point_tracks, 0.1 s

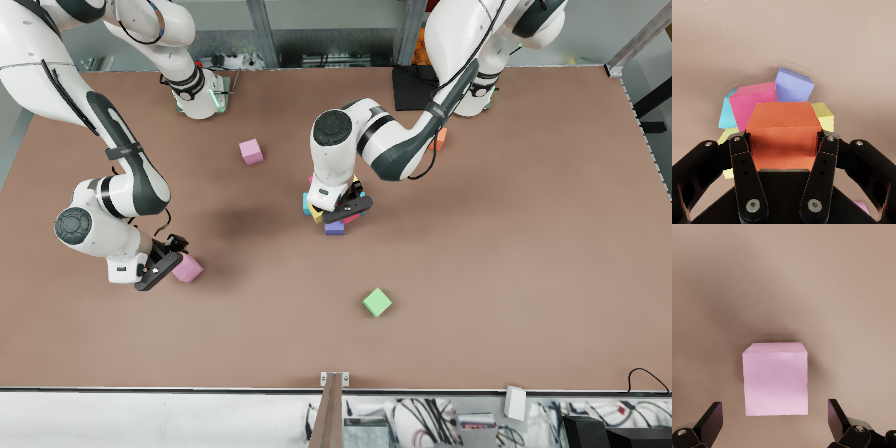R -492 117 870, 2 33 94, -68 69 -23, 88. L 3 -50 826, 2 34 94, -94 34 -10, 57. Camera 935, -2 -33 -94
0: (149.7, 253.1, 0.757)
1: (188.9, 249.7, 0.883)
2: (160.0, 275.3, 0.858)
10: (335.9, 187.9, 0.713)
11: (324.4, 211.3, 0.822)
12: (349.3, 202.5, 0.829)

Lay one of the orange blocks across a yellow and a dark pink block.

0: (149.5, 252.3, 0.757)
1: (188.6, 249.0, 0.883)
2: (159.7, 274.7, 0.858)
10: (335.1, 188.7, 0.714)
11: (330.1, 209.3, 0.826)
12: (341.8, 205.2, 0.829)
